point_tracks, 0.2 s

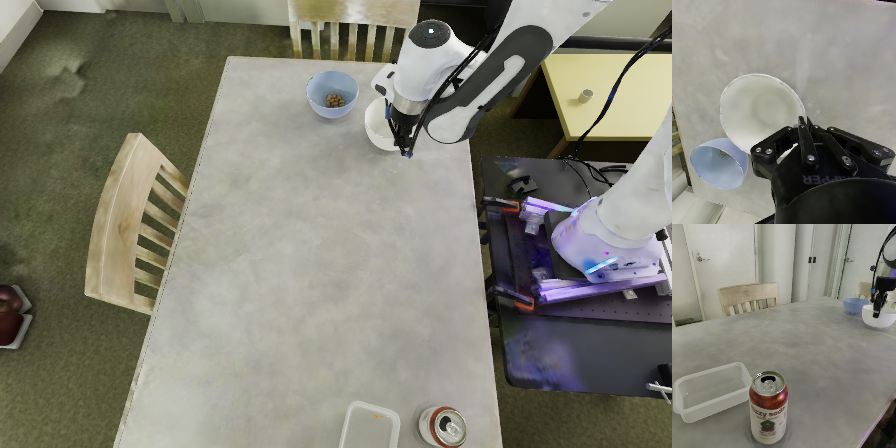R 160 -213 975, 0 33 94, 11 94 -33, 6. Camera 852, 0 -46 -89
0: (406.3, 112.8, 0.862)
1: (397.5, 136.9, 0.979)
2: (399.2, 145.5, 0.971)

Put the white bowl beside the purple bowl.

0: (402.3, 112.8, 0.873)
1: (393.7, 137.2, 0.990)
2: (394.9, 143.9, 0.983)
